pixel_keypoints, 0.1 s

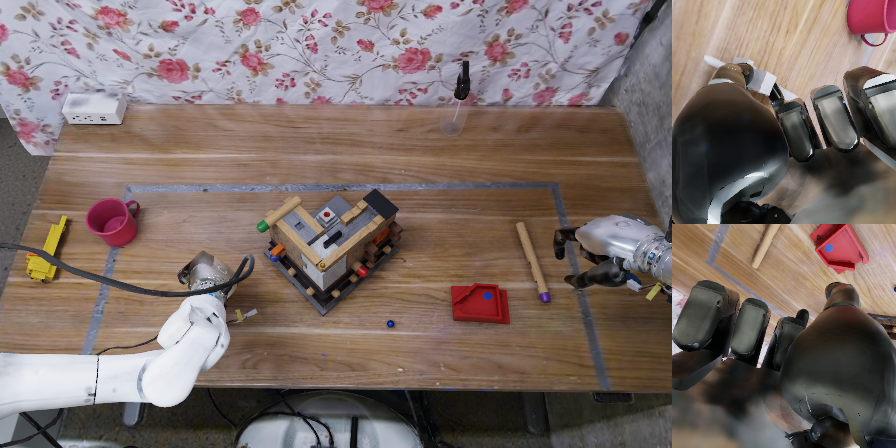R 379 71 843, -26 49 83, 9 87 -49, 30, tips 1 -151 239, 2 -190 240, 9 -150 145, 31 -152 139, 49 -153 126. L -265 156 1020, -50 47 73, 0 -84 54, 17, tips -30 158 223, -30 186 222, -17 159 128, 3 163 122, 21 171 111. Camera 1041, 0 -49 -87

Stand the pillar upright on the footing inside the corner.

R780513500723542502733587499t500500500i500501500m500500500 L391590510370619504369633512t500500500
